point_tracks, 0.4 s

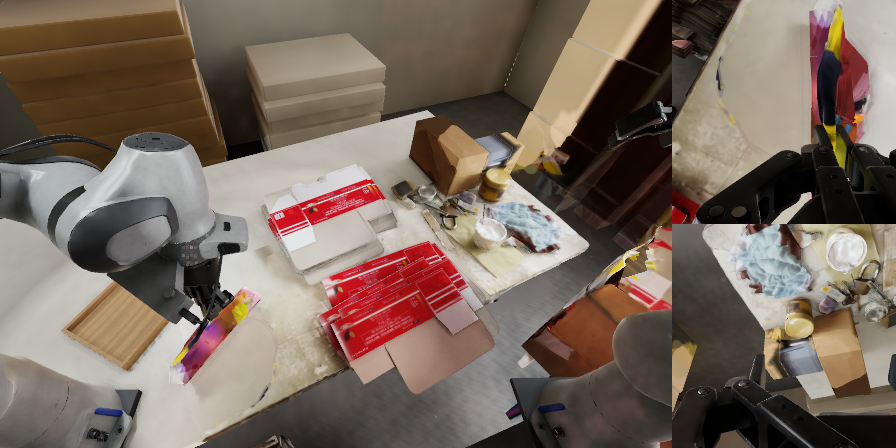R 519 -140 552, -1 23 97, -100 2 -2, 87. L -237 166 598, -7 77 63, -85 -38 38, 9. Camera 720, 0 -66 -75
0: (716.6, 101.4, 0.435)
1: (665.7, 142.7, 0.553)
2: (604.9, 143.7, 0.551)
10: (196.7, 268.4, 0.522)
11: (204.7, 308.4, 0.603)
12: (215.6, 315.9, 0.592)

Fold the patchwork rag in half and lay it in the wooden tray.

10: (195.8, 268.5, 0.521)
11: (205.5, 309.5, 0.601)
12: (213.1, 314.8, 0.593)
